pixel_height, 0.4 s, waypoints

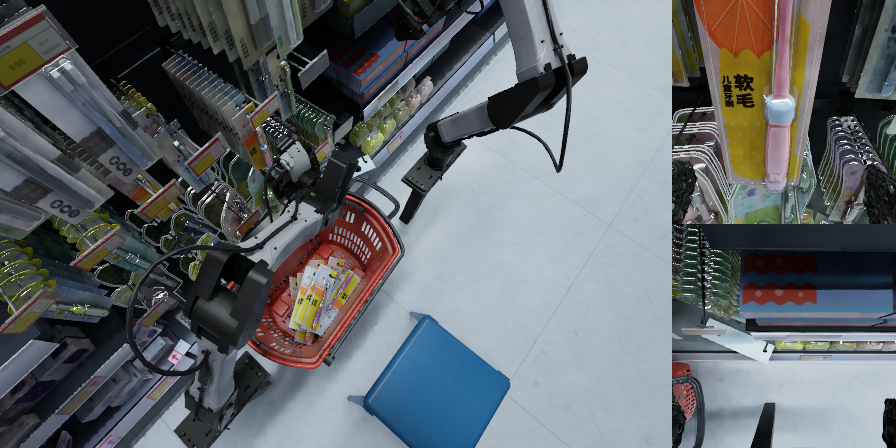R 165 510 659, -36 88 32, 66 0 76, 94. L -137 668 414, -72 21 66, 67 -4 74, 83. Camera 1239, 0 93 36, 100 0 0

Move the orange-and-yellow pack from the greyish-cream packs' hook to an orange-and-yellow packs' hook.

R413023729 L262158543490500505501
